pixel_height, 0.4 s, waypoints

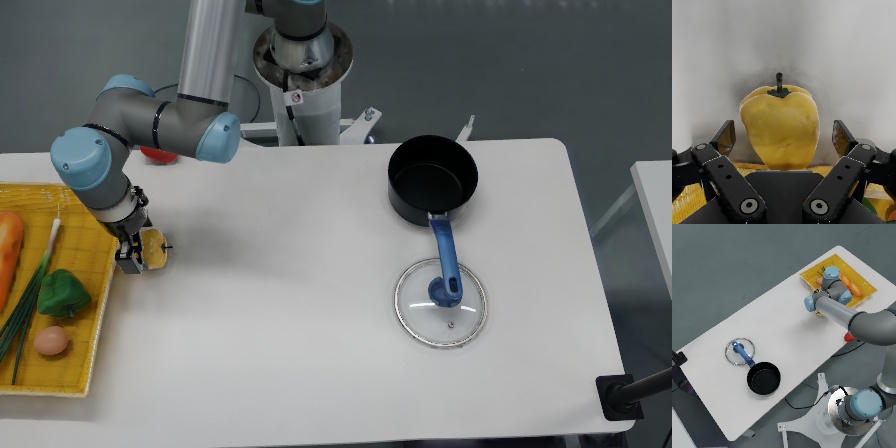R -349 954 431, 0 100 -1, 7 -1 -100, 86. Camera 1009, 0 89 45, 100 0 0

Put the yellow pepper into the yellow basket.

R149252029501500500496
